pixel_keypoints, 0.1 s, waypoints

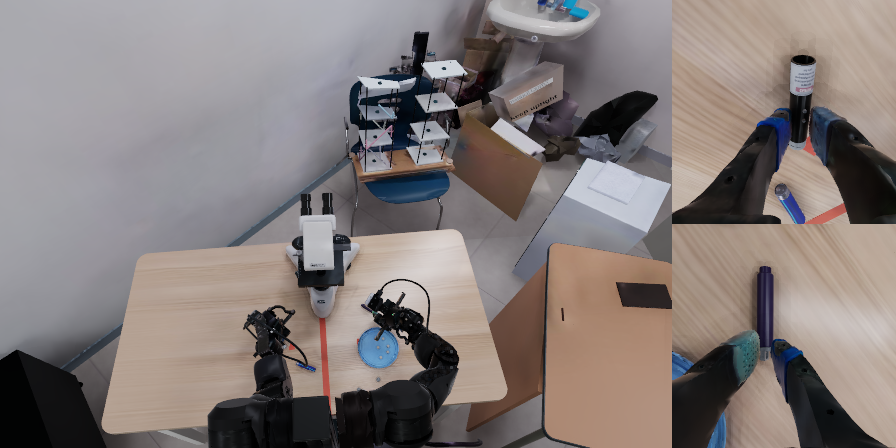R 132 283 1307, -39 5 92, 55 -79 27, 11. L -180 373 1282, 5 50 87, 63 -69 36, 12. Camera 1285, -2 -56 -83

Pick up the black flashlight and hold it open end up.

R567645510546641511549633509 L438664487446670490441677494
